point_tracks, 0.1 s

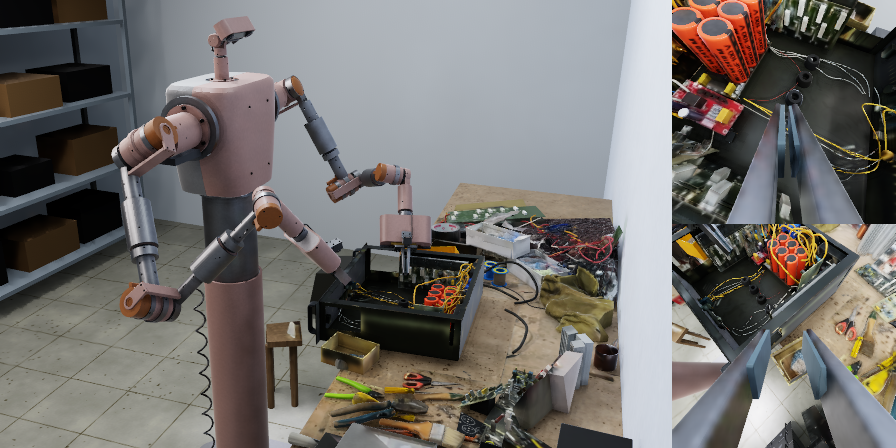R 13 124 1608, 57 62 54, 46 30 -84, 27. L 195 128 1902, -3 92 -38, -100 -3 0, 3. Camera 879, 0 -94 -34
0: (311.3, 245.8, 1.543)
1: (336.9, 272.9, 1.627)
2: (346.0, 280.1, 1.588)
10: (405.4, 230.1, 1.948)
11: (401.6, 269.8, 1.902)
12: (409.8, 270.1, 1.902)

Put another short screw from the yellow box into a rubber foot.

0: (311.3, 245.8, 1.544)
1: (336.9, 272.9, 1.627)
2: (346.0, 280.1, 1.589)
10: (393.4, 253.4, 1.917)
11: (389.6, 294.0, 1.869)
12: (397.2, 294.2, 1.868)
